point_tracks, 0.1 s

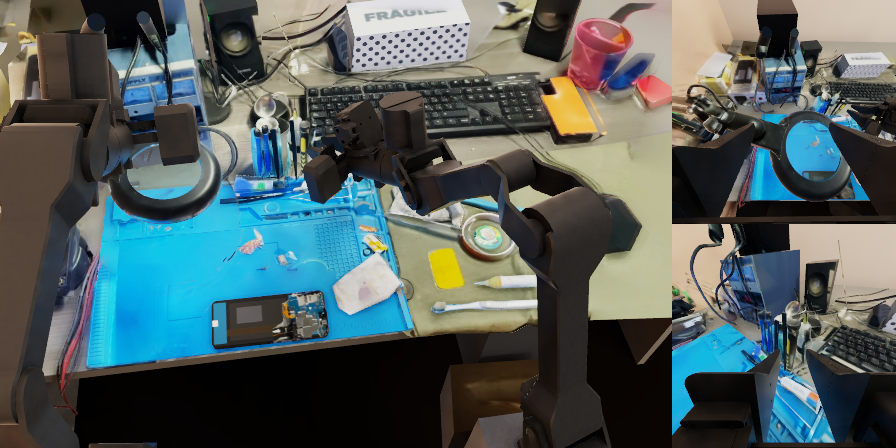R -24 -119 1029, -73 -26 64, 65 -54 53, 30. L -245 -99 767, -10 -20 97, 99 -12 7, 86. Camera 859, 0 -60 -80
0: (380.1, 162.0, 0.953)
1: (309.2, 154.6, 1.016)
2: (330.9, 139.0, 1.043)
10: (95.9, 147.2, 0.650)
11: (168.8, 132.5, 0.771)
12: (75.1, 142.9, 0.763)

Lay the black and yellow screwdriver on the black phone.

0: (375.6, 161.0, 0.958)
1: (305.4, 153.1, 1.021)
2: (327.2, 137.5, 1.047)
10: (95.9, 147.3, 0.650)
11: (168.7, 132.4, 0.771)
12: (75.1, 142.8, 0.763)
